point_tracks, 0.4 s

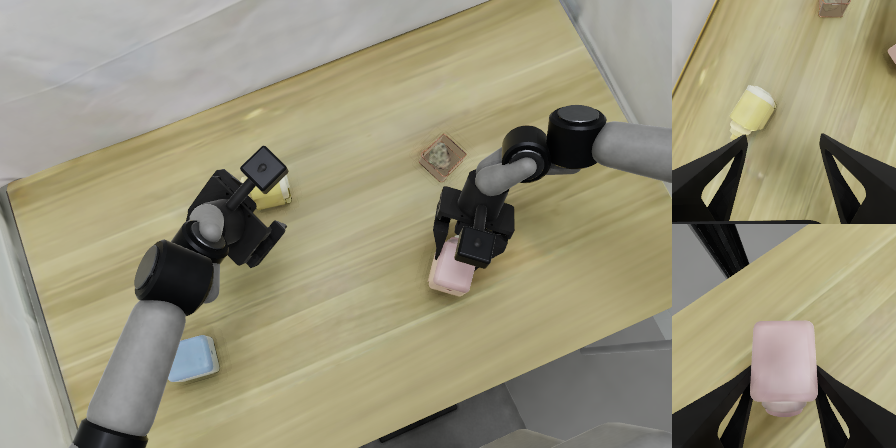R 175 48 878, -19 77 61, -96 -28 6, 53. L -104 -17 843, 38 -16 91, 70 69 -18, 73. Camera 945, 0 -24 -97
0: (485.3, 190.6, 0.804)
1: (481.9, 264.3, 0.876)
2: (433.0, 249.8, 0.881)
10: (212.3, 225.2, 0.734)
11: (284.3, 234.5, 0.835)
12: (238.9, 188.8, 0.851)

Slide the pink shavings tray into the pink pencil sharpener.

0: (505.0, 190.2, 0.797)
1: (487.3, 264.3, 0.869)
2: (444.6, 242.6, 0.876)
10: (259.4, 213.5, 0.757)
11: (325.9, 221.9, 0.857)
12: (280.3, 176.8, 0.873)
